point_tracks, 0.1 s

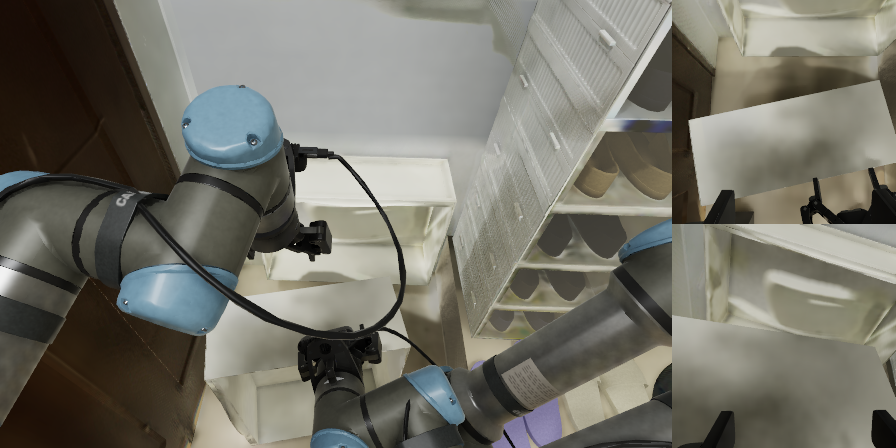R 7 214 768, 1 -25 97, 96 -27 -8, 88. L -81 46 598, 2 39 92, 100 3 -4, 87. Camera 1140, 0 -65 -76
0: (339.7, 372.0, 0.652)
1: (313.1, 340.9, 0.772)
2: (366.4, 327.3, 0.764)
10: (268.5, 223.5, 0.488)
11: (318.0, 255.5, 0.596)
12: (247.6, 253.3, 0.600)

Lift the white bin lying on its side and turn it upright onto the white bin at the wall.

0: (331.0, 390.4, 0.655)
1: (296.8, 354.2, 0.765)
2: (349.7, 336.9, 0.768)
10: (268.5, 223.7, 0.487)
11: (317.9, 255.6, 0.596)
12: (247.5, 253.4, 0.600)
